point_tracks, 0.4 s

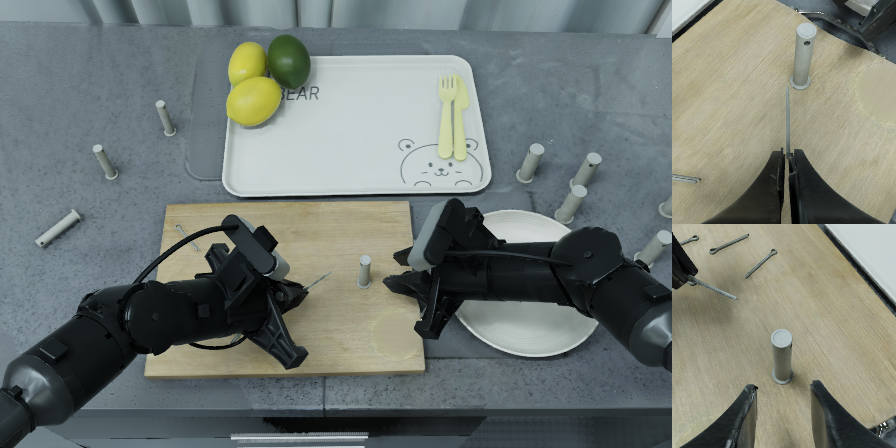R 73 54 693, -71 6 71, 39 -79 46, 26. L -46 79 678, 57 1 82, 61 66 -43, 2. Camera 705, -1 -51 -86
0: (494.1, 271.2, 0.608)
1: (393.0, 288.9, 0.682)
2: (407.1, 255.0, 0.703)
10: (215.8, 306.2, 0.579)
11: (300.6, 302.2, 0.673)
12: (289.2, 288.2, 0.683)

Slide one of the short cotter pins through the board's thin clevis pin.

0: (493.7, 278.9, 0.622)
1: (391.1, 293.1, 0.691)
2: (404.6, 259.9, 0.712)
10: (231.8, 307.8, 0.581)
11: (313.5, 300.6, 0.676)
12: (303.0, 287.4, 0.684)
